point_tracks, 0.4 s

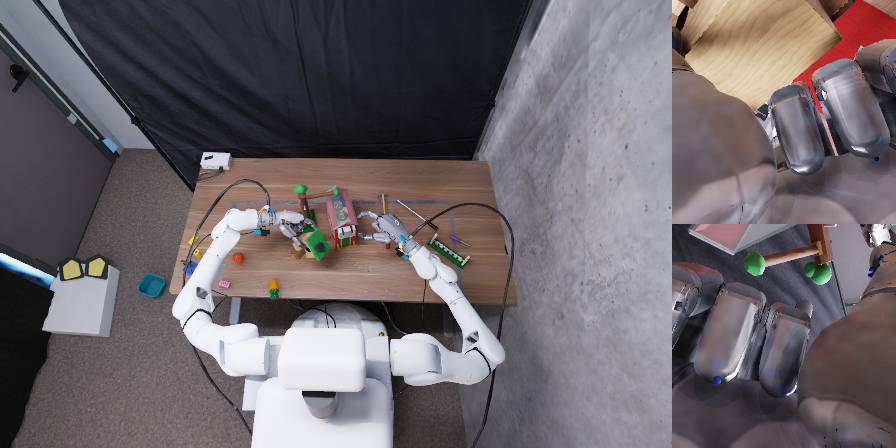R 94 9 1316, -85 6 52, 0 99 -12, 55, tips -63 -130 236, -61 -199 236, -28 -145 135, -6 -146 132, 13 -153 122. L -107 63 1355, 45 82 34, 51 -56 66, 69, tips -78 128 219, -81 213 219, -37 152 123, -16 154 121, 3 162 113. Camera 1455, -2 -46 -89
0: (391.0, 224.6, 1.253)
1: (361.0, 216.5, 1.320)
2: (361.2, 236.5, 1.311)
3: (-0.063, -0.130, 0.236)
4: (-0.061, -0.199, 0.236)
5: (-0.028, -0.145, 0.135)
6: (-0.006, -0.146, 0.132)
7: (0.013, -0.153, 0.122)
10: (292.6, 214.5, 1.314)
11: (314.5, 233.8, 1.385)
12: (301.5, 247.4, 1.326)
13: (-0.078, 0.128, 0.219)
14: (-0.081, 0.213, 0.219)
15: (-0.037, 0.152, 0.123)
16: (-0.016, 0.154, 0.121)
17: (0.003, 0.162, 0.113)

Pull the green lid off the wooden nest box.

0: (375.2, 231.9, 1.238)
1: (345.3, 225.1, 1.304)
2: (348.6, 243.4, 1.311)
3: (-0.062, -0.132, 0.236)
4: (-0.061, -0.197, 0.236)
10: (292.8, 213.3, 1.311)
11: (311.6, 235.8, 1.367)
12: (304.9, 242.8, 1.337)
14: (-0.081, 0.212, 0.219)
